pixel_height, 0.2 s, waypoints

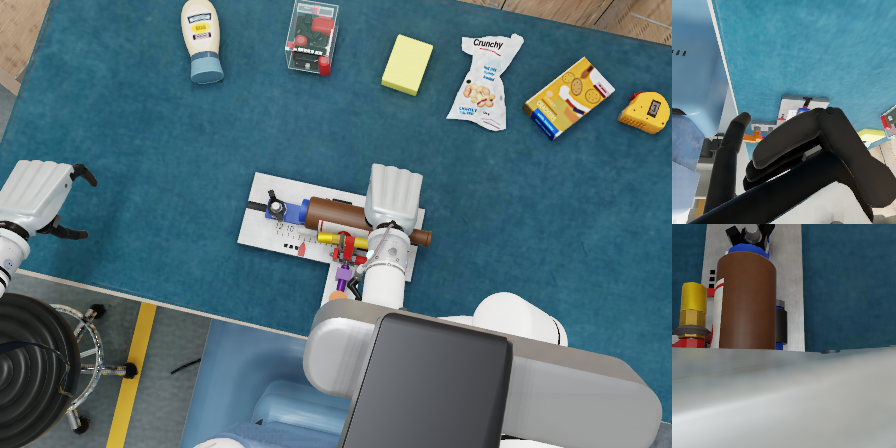R 57 1035 242, -49 86 13, 23 -2 97, 0, tips -28 95 127, -33 109 128, -30 80 72, -46 83 67, -64 89 60. L -382 935 210, 57 82 -5, 9 0 100, 71, tips 36 59 138, 39 144 136, 32 81 71, 49 85 65, 65 90 57. Camera 1125, 0 98 19, 100 0 0

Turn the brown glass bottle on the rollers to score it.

R368207087498500500500t500499500i500500500 L086209189500500500505t500500500i500500500r500500500
